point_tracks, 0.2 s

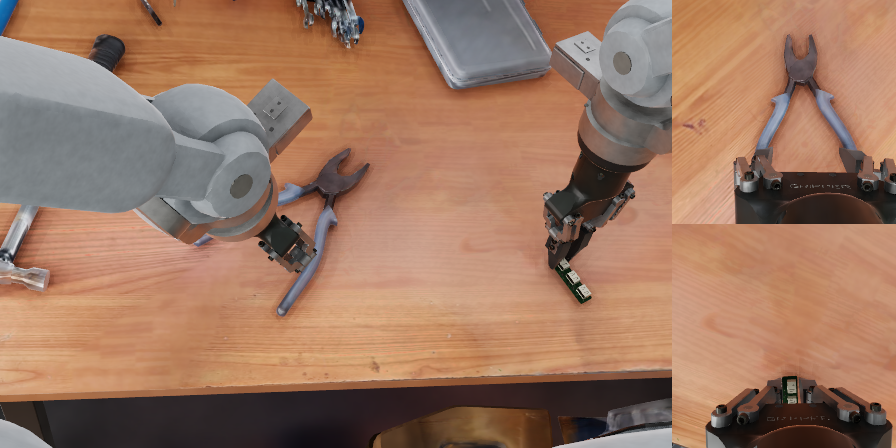R 234 35 1015, -10 61 79, 86 -35 38, 16. L -61 13 971, 13 21 97, 75 62 -23, 69. Camera 855, 16 -50 -85
0: (594.9, 184.8, 0.920)
1: (545.9, 264.2, 1.008)
2: (572.6, 251.7, 1.022)
10: (249.3, 210.9, 0.854)
11: (308.5, 265.2, 0.960)
12: (243.1, 210.1, 0.981)

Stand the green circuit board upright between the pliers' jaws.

0: (596.6, 185.0, 0.918)
1: (551.4, 262.3, 1.009)
2: (569.5, 253.9, 1.018)
10: (248.4, 209.2, 0.855)
11: (308.2, 264.1, 0.960)
12: (241.6, 208.1, 0.981)
